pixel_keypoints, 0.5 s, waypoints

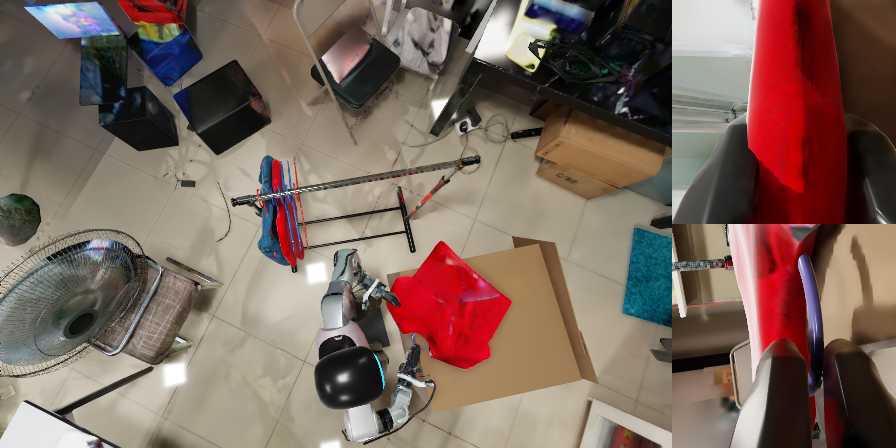R 283 436 1149, 40 -81 42, -12 40 91, 4. L 217 290 1184, 80 59 -11, 0 19 98, 22. Camera 1222, 0 -18 -98

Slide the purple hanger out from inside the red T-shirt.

R573727501583676505582677496 L533588499558618491559619509
